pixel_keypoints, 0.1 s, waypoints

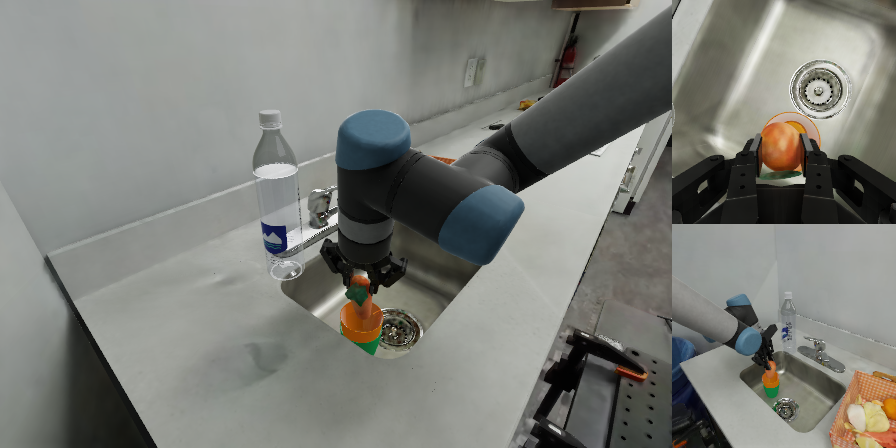R 42 99 561, 2 65 76, 95 23 -22, 31. Camera 552, -1 -86 -50

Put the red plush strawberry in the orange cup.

R527561551521616537532620549
